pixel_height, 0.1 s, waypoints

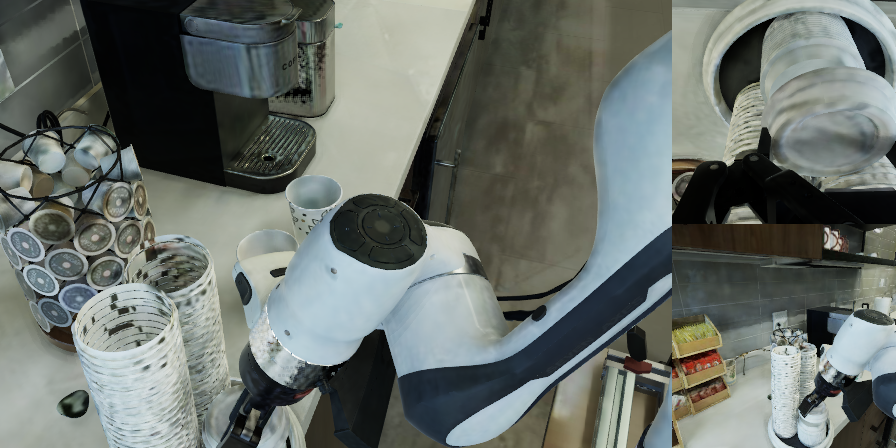R -103 628 393, -40 91 12, -27 0 -96, 81. Camera 763, 0 66 75, 100 0 0

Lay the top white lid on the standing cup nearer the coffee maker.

R246416136499500502493
